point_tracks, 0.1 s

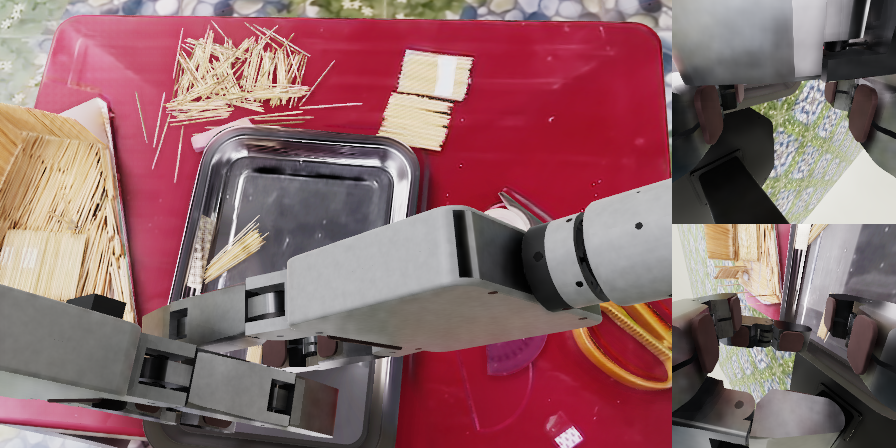R -91 98 549, -72 26 65, 70 26 67, 101. L -53 143 528, 69 35 63, 71 -15 -69, 102. Camera 611, -7 -36 -93
0: (328.0, 321.1, 0.471)
1: (155.3, 336.1, 0.508)
2: (278.7, 356.8, 0.589)
10: (129.7, 378.7, 0.452)
11: (322.5, 413.8, 0.486)
12: (220.3, 408.0, 0.570)

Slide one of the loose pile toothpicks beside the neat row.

0: (360.7, 313.1, 0.460)
1: (181.0, 329.2, 0.496)
2: (302.9, 350.9, 0.578)
10: (90.6, 371.5, 0.442)
11: (290.2, 407.9, 0.476)
12: (190.5, 403.2, 0.560)
